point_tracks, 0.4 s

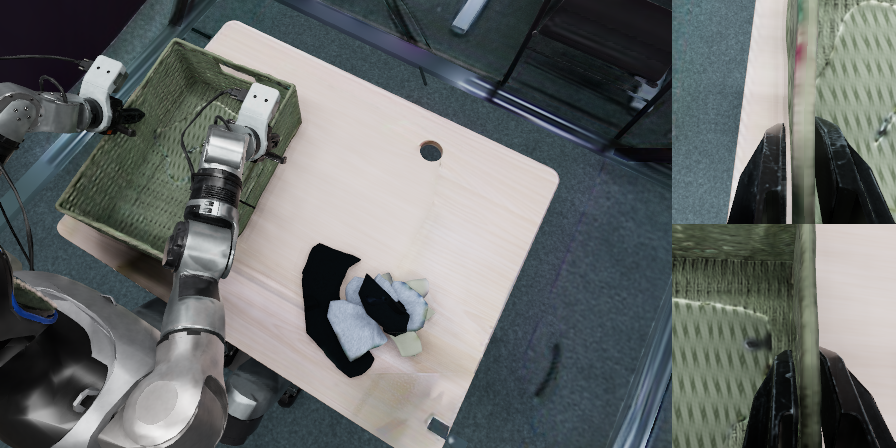R -116 -155 771, 25 -25 94, 92 36 -15, 9. L -372 -203 786, 24 -23 94, 91 38 -14, 11. Camera 762, 0 -33 -94
0: (242.9, 143.3, 0.658)
1: (265.5, 136.1, 0.773)
2: (279.9, 141.5, 0.769)
10: (84.1, 113.6, 0.672)
11: (143.0, 117.6, 0.783)
12: (129.1, 111.9, 0.788)

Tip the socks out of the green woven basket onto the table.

0: (240.0, 144.5, 0.661)
1: (264.0, 138.4, 0.776)
2: (273.8, 142.1, 0.773)
10: (82.8, 114.5, 0.676)
11: (139.0, 118.0, 0.789)
12: (129.9, 114.4, 0.791)
